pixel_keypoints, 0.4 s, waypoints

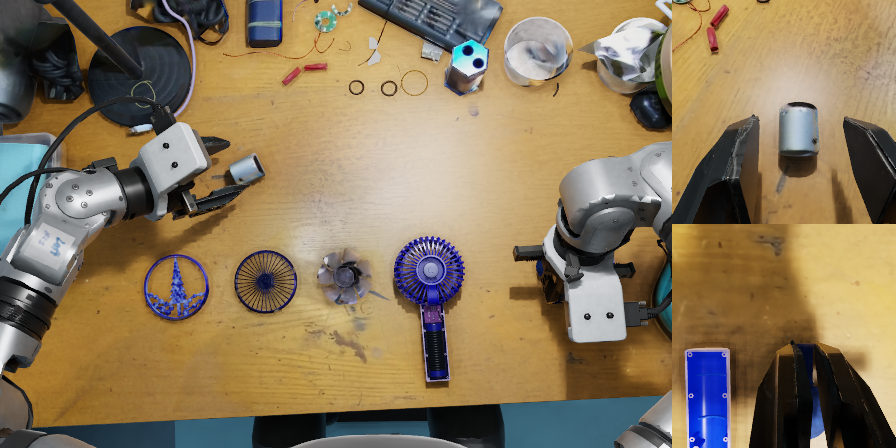R 236 78 673, 7 57 82, -100 7 3, 8. L -115 -62 682, 74 -28 61, 44 89 -13, 46. Camera 714, -6 -12 -99

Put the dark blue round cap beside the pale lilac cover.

R748517516729607513710609513 L292456501407453502384378501
